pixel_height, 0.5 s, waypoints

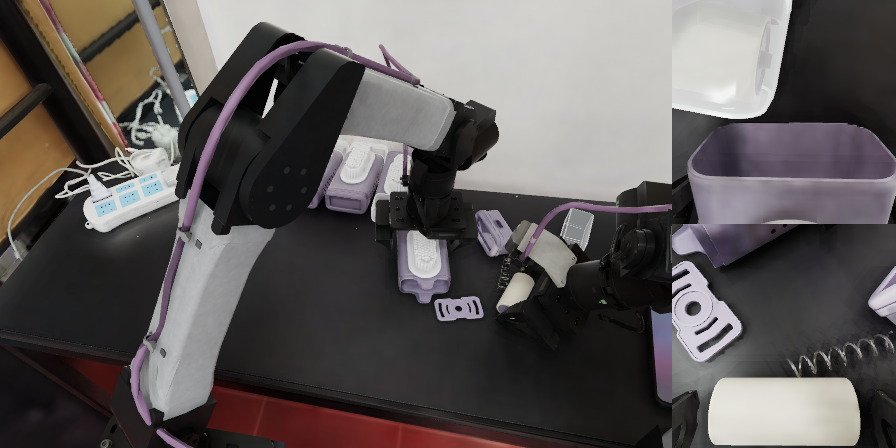R 214 542 322, -52 77 38, 60 0 80, 89. L 91 540 420, -1 100 8, 100 1 -6, 90. Camera 562, -6 75 65, 100 8 0

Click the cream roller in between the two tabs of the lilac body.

R519295018498501499440 L421243022500500500441
